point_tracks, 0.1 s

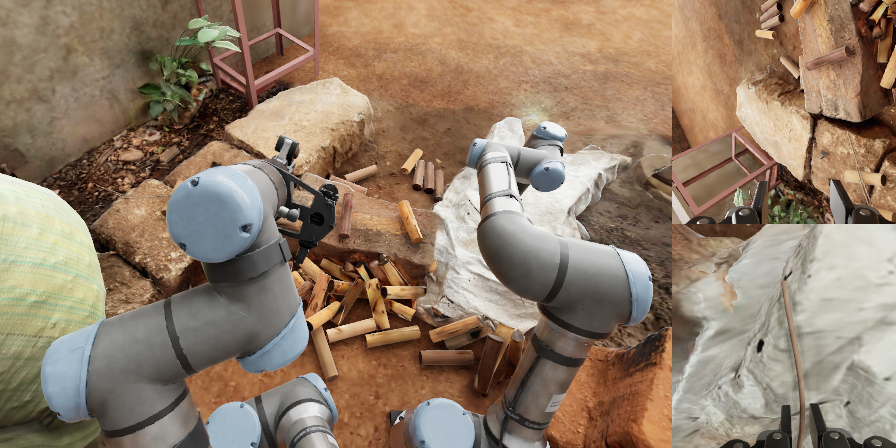R 471 -24 1199, -22 66 72, 94 -6 35, 16. L -85 -73 624, 5 -21 98, -41 89 22, 46. Camera 1100, 3 -57 -82
0: (510.2, 187.9, 1.113)
1: (484.4, 216.6, 1.192)
2: (493.8, 216.0, 1.205)
10: (265.7, 187.9, 0.507)
11: (275.3, 197.3, 0.631)
12: (290.9, 159.6, 0.617)

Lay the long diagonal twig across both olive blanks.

0: (508.8, 189.4, 1.119)
1: (483.3, 218.0, 1.198)
2: (492.6, 217.3, 1.211)
10: (265.7, 188.0, 0.507)
11: (275.2, 197.5, 0.632)
12: (290.9, 159.4, 0.617)
